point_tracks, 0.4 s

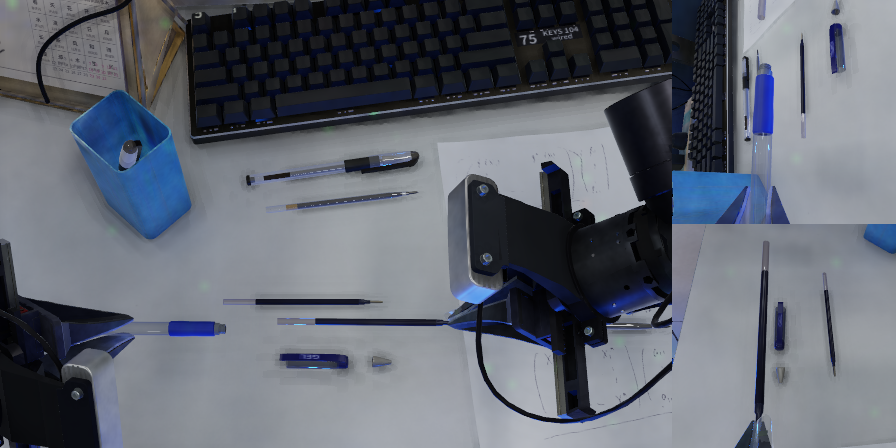R 88 64 679, -73 34 60, 4 -85 52, 1. L -151 74 689, 71 -26 66, 3 94 34, 9. Camera 715, -6 -52 -85
0: (628.0, 263.3, 0.607)
1: (468.0, 333.4, 0.673)
2: (467.1, 305.4, 0.684)
10: (-54.7, 396.7, 0.610)
11: (116.8, 351.1, 0.694)
12: (112.5, 312.6, 0.684)

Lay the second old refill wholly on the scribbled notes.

0: (709.6, 247.7, 0.629)
1: (548.0, 318.2, 0.696)
2: (545.8, 292.5, 0.706)
10: (-54.7, 396.5, 0.610)
11: (116.1, 344.8, 0.692)
12: (113.1, 318.3, 0.686)
